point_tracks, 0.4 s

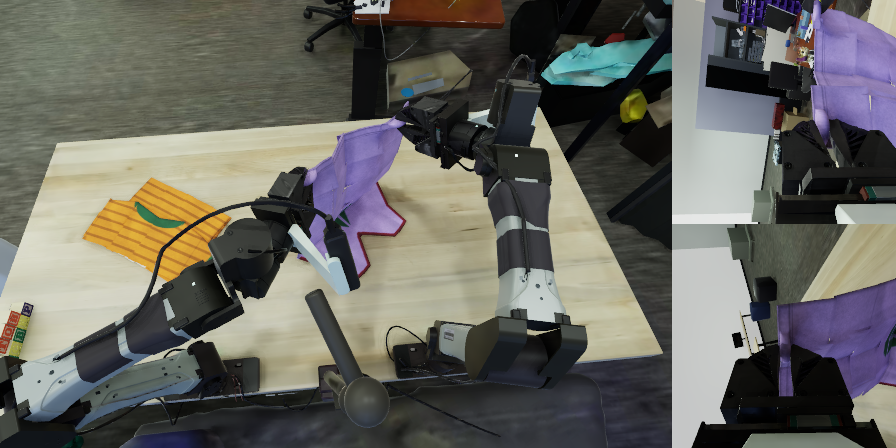R 123 -195 691, -64 -42 65, 25 68 69, 11. L -48 -75 616, 36 -76 54, 19 62 76, 12. Camera 851, -1 -48 -87
0: (454.4, 138.4, 0.613)
1: (399.7, 114.1, 0.680)
2: (401.9, 128.5, 0.702)
10: (276.0, 235.1, 0.552)
11: (309.9, 186.2, 0.628)
12: (305.3, 172.9, 0.604)

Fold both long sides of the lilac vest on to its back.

0: (424.6, 104.0, 0.570)
1: (377.6, 80.1, 0.646)
2: (378.9, 91.0, 0.659)
10: (233.4, 193.7, 0.509)
11: (264.0, 146.6, 0.592)
12: (260.4, 136.3, 0.577)
